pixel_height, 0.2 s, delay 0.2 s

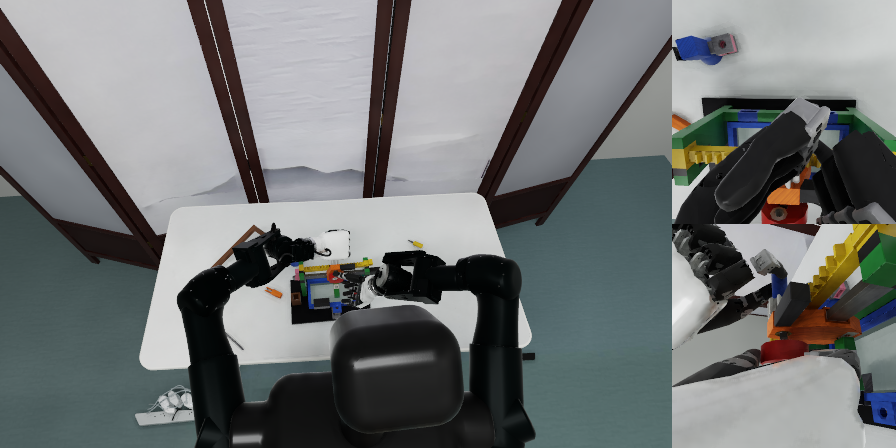R -4 1030 529, -79 21 57, 27 96 3, 42, tips -18 134 188, -13 186 188, -25 143 149, -46 148 144, -68 151 138. L -15 1027 606, -8 98 18, 99 6 10, 15, tips 45 121 189, 45 178 194, 49 130 149, 69 134 140, 89 138 129. Camera 1182, -1 82 57, 100 1 0

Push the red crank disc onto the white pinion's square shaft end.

R337274155501499508458t500500500 L334255153499501500485t500500500i500500500m500500500
